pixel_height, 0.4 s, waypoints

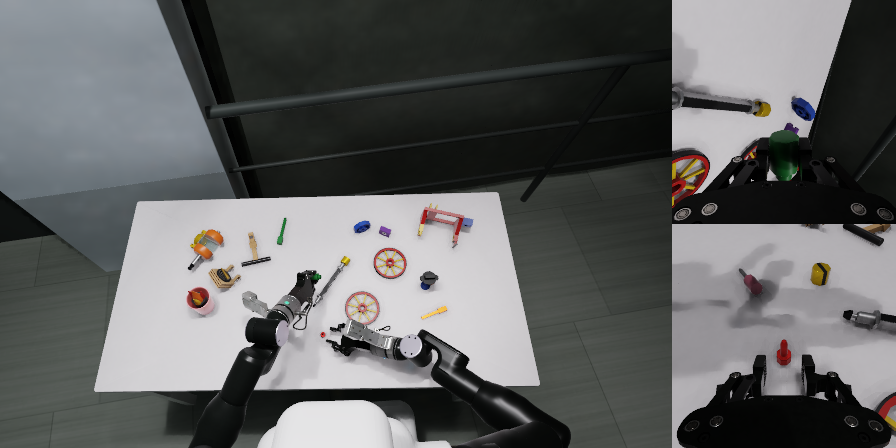R -8 1242 282, -82 50 27, 31 -1 95, 29. L -66 1142 421, 35 59 73, -14 -74 66, 20. Camera 1277, 0 89 46, 100 0 0

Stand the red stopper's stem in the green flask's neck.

R325334016500502500499 L313278134500500500483
